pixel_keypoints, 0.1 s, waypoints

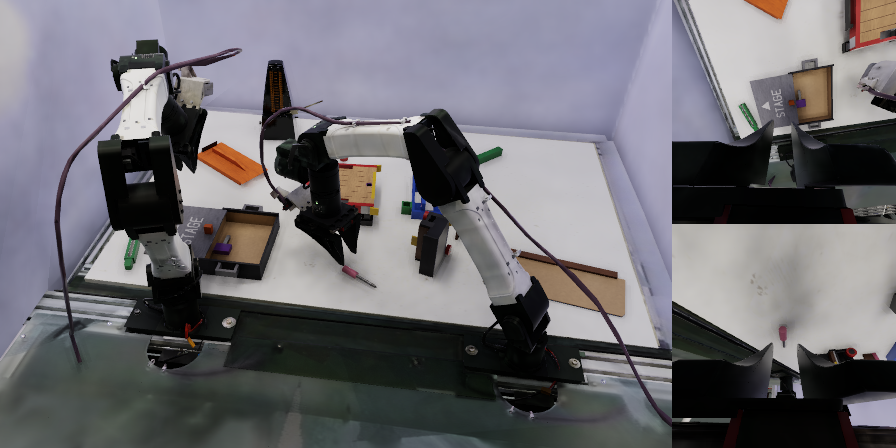R 16 56 1216, 6 79 60, 62 -51 60, 37. L -289 -120 1179, 18 34 92, 95 19 -25, 27. Camera 863, 0 -77 -63

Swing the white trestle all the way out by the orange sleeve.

R504472499498557497517532500 L328351493356392503335391493
